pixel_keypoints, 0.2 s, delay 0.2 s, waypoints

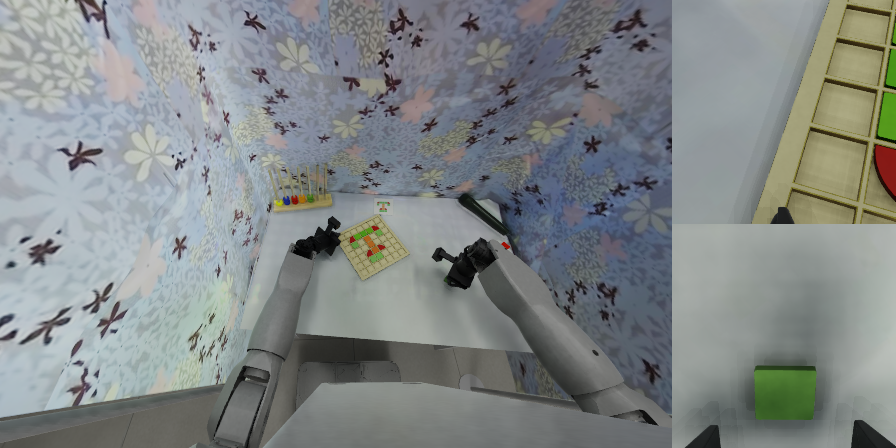R 420 194 812, 0 54 84, 59 -68 43, 49. L 9 46 922, 58 -22 78, 71 60 -37, 0. Base. Camera 824, 0 -53 -85

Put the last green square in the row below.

R630563523610594519618568523 L483532505503523506500519506 B500499500
